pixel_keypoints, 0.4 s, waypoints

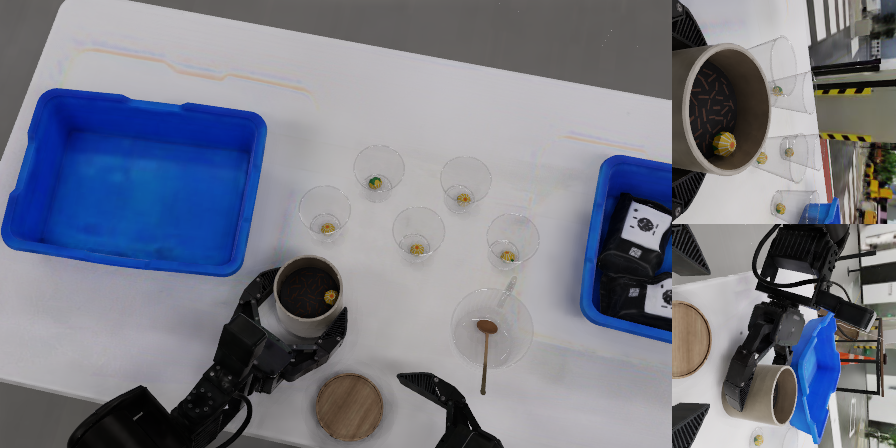R 33 223 1052, -77 -38 51, 57 -77 29, 104. L -23 86 1154, 56 -58 58, 80 56 -21, 89. Camera 1138, 0 -35 -94

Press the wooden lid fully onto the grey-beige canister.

R587837550482824548536708545 L428686500503618504463574496
